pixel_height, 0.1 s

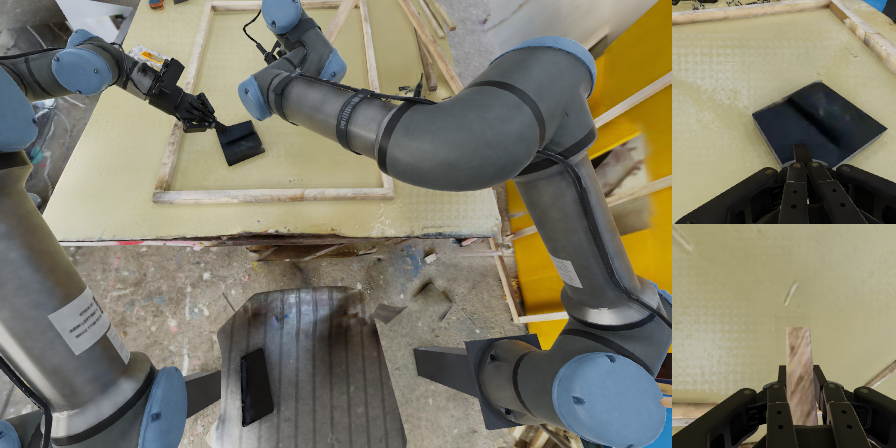R -39 598 745, 16 82 55, -68 -31 66, 25. L -284 637 538, 77 63 -12, -11 -6 -99, 0. Camera 648, 5 93 38, 100 -5 0

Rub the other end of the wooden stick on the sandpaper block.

R313064053500500500475 L222128011500500500500
